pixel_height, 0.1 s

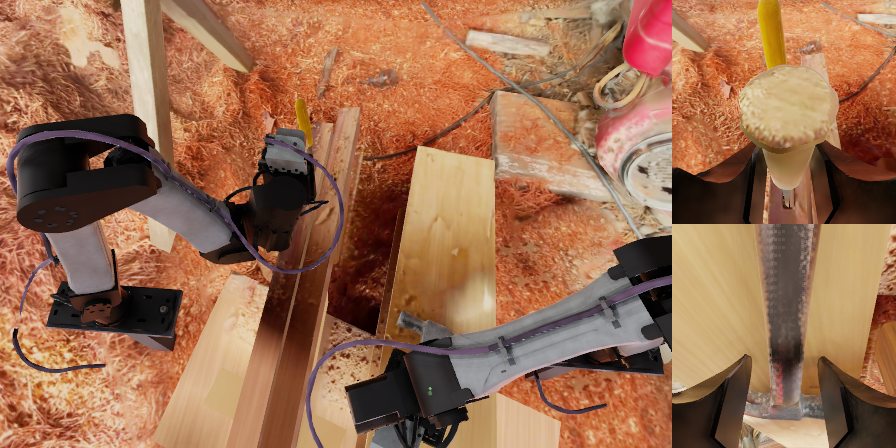R 138 767 105, 3 100 0, -90 2 43, 55. L -59 689 468, 16 12 98, 99 -3 -16, 30. Camera 781, 1 90 44, 100 -1 0

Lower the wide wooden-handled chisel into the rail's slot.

R417380012500500501458 L299162090499500503538
